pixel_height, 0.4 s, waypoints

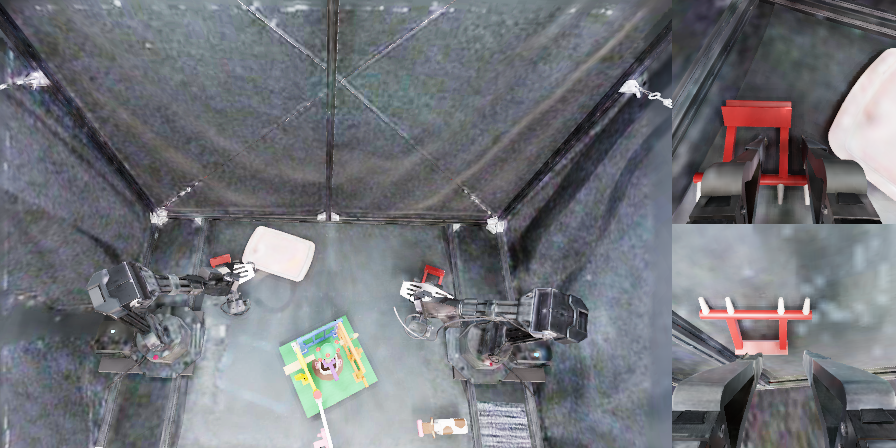R 315 1190 380, 19 82 55, -95 0 32, 31. L -315 1235 444, -18 82 55, 94 -1 33, 31. Camera 1249, 3 90 44, 100 -3 0

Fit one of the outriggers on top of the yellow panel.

R425283060500500500501 L230267014500500500469
